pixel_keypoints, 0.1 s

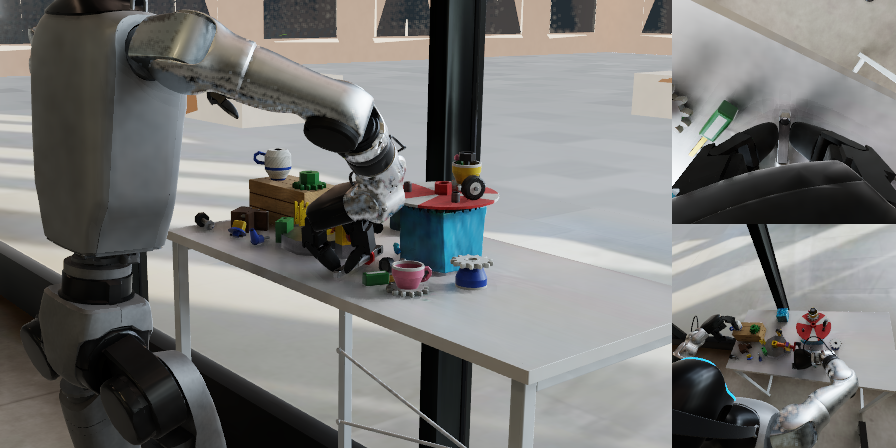R 11 59 1333, 9 93 34, -88 -9 47, 8, tips -24 73 122, -22 87 115, -53 38 50. L -137 -184 1522, 35 89 -29, 93 -31 17, 36, tips 22 60 122, 25 101 125, 50 39 48. Camera 372, 1 -97 -22

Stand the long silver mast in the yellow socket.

R499438484513562487500559484m500500500 L391235500433320500396337500i500500500
